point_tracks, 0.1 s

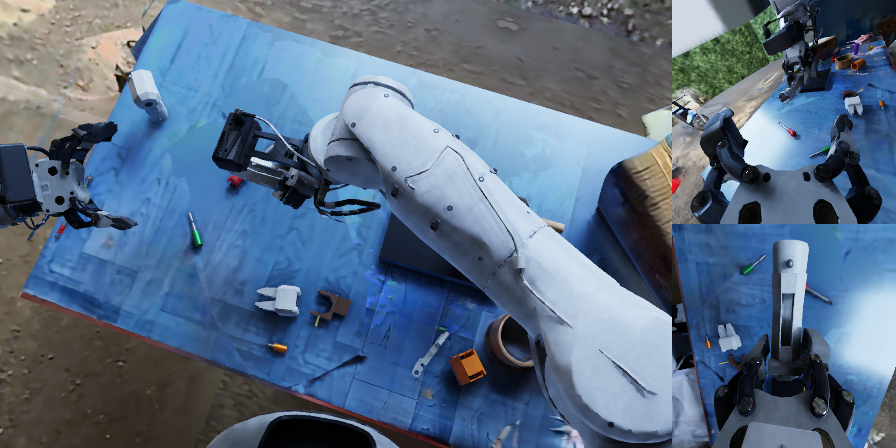R -75 -62 773, -47 13 87, 27 -92 28, 43. L -278 -67 715, 98 -19 1, 19 98 6, 120. Camera 857, 0 -31 -95
0: (321.1, 161.5, 0.668)
1: (277.9, 200.5, 0.764)
2: (290.8, 161.7, 0.782)
10: (39.2, 190.8, 0.714)
11: (138.7, 225.3, 0.719)
12: (116.6, 122.2, 0.710)

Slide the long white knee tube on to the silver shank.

0: (332.8, 140.9, 0.670)
1: (292.3, 168.6, 0.772)
2: (296.5, 156.4, 0.778)
10: (39.2, 190.7, 0.714)
11: (138.7, 225.4, 0.719)
12: (116.6, 121.9, 0.710)
